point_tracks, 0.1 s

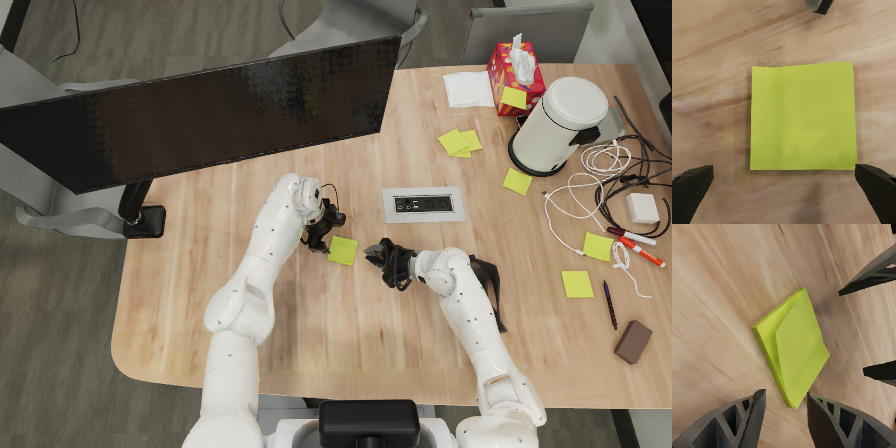R 96 83 1196, -72 -10 69, -42 -73 -54, 22. L -18 38 1205, 30 46 83, -23 89 -40, 80. Camera 1164, 1 -42 -91
0: (405.3, 260.1, 1.113)
1: (372.8, 258.6, 1.208)
2: (367.1, 248.1, 1.185)
10: (315.0, 217.5, 1.105)
11: (325.4, 253.5, 1.185)
12: (333.8, 222.0, 1.225)

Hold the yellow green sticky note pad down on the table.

0: (405.3, 260.0, 1.113)
1: (372.7, 258.3, 1.207)
2: (367.2, 248.3, 1.185)
10: (313.8, 217.2, 1.105)
11: (324.1, 253.2, 1.186)
12: (332.4, 221.6, 1.226)
